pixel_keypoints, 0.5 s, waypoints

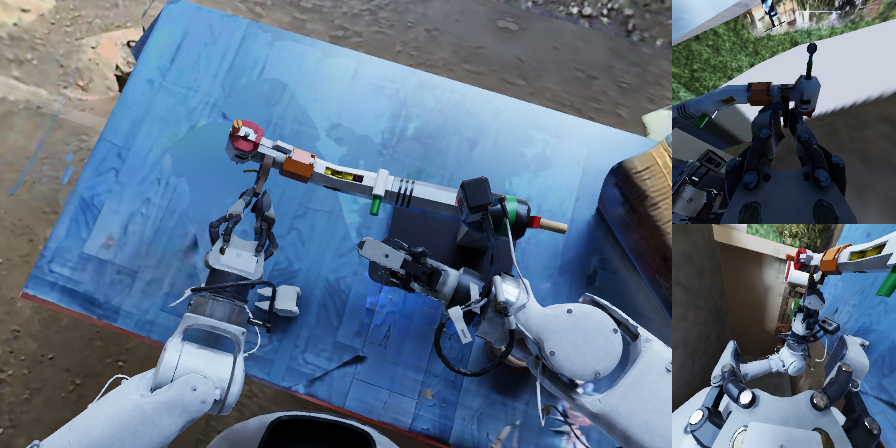R 33 28 627, -89 -41 20, 16 13 98, 119. L -109 -38 728, 25 -93 27, -92 -32 -23, 6. Camera 857, 0 -31 -95

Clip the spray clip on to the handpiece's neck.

R623602500520527496534543503 L397568505416440505430447503
